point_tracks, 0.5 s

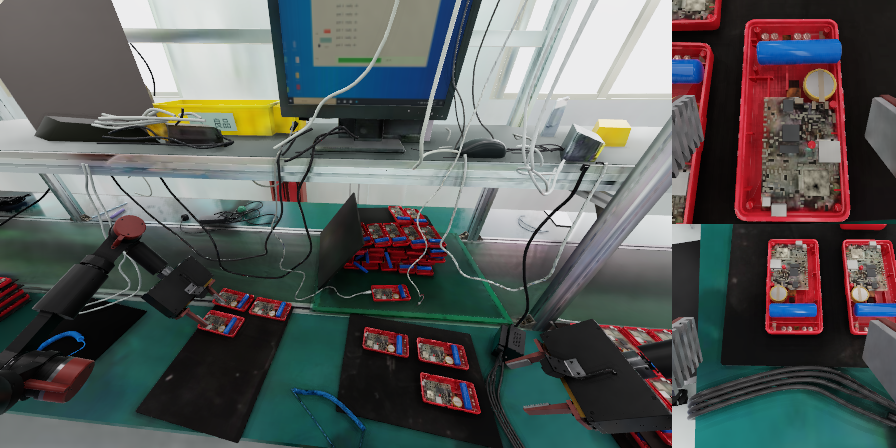R 358 308 436, -63 57 53, 20 -54 82, 70. L -356 252 659, 59 74 32, -24 54 -81, 68. Base. Camera 629, 0 -84 -55
0: (601.8, 371.0, 0.372)
1: (535.6, 414.2, 0.399)
2: (513.2, 361.0, 0.473)
10: (179.0, 283.9, 0.620)
11: (201.6, 325.1, 0.624)
12: (222.4, 299.0, 0.695)
base: (0.000, 0.000, 0.000)

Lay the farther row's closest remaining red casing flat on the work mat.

0: (601.9, 370.9, 0.372)
1: (535.7, 414.1, 0.399)
2: (513.3, 360.9, 0.473)
10: (180.8, 290.2, 0.631)
11: (203.2, 330.6, 0.634)
12: (223.4, 304.2, 0.706)
